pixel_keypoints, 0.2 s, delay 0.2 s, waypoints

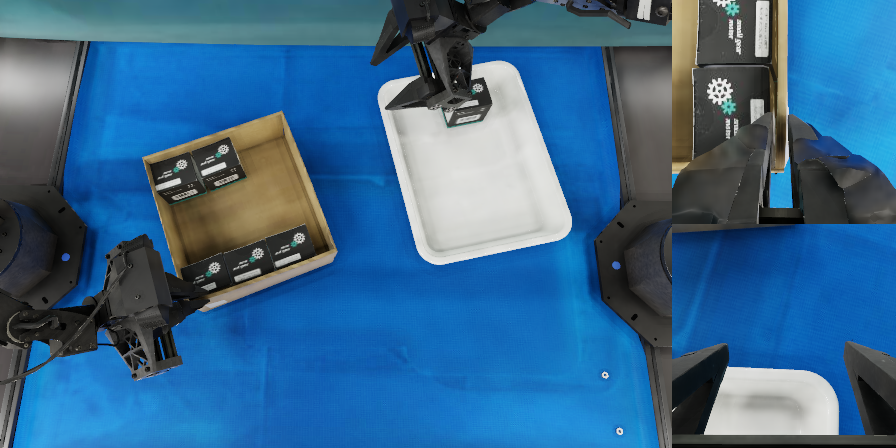R 69 -191 637, -62 30 72, -24 -95 19, 64. L -173 94 608, 62 0 79, 33 91 -26, 6. Camera 687, -1 -28 -96

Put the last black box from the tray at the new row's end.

R703207541633327528614253534 L272630502368622502364598500
